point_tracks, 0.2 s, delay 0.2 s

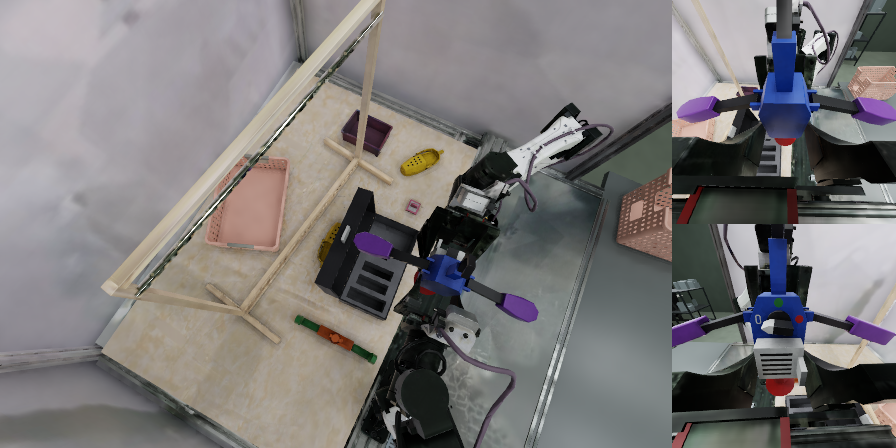R 191 85 612, -38 76 -52, -92 -39 11, 62. L 176 112 582, 40 -85 35, 92 38 -13, 62. Camera 1007, 0 -31 -95
0: (454.1, 220.8, 0.674)
1: (462.3, 279.8, 0.607)
2: (419.5, 261.8, 0.616)
10: (415.1, 356.8, 0.540)
11: (459.8, 298.4, 0.577)
12: (414.8, 279.3, 0.587)

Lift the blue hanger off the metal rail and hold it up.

0: (454.3, 220.6, 0.673)
1: (469.7, 282.5, 0.605)
2: (413.3, 258.7, 0.616)
10: (415.0, 356.7, 0.541)
11: (448.4, 293.4, 0.579)
12: (425.6, 283.8, 0.585)
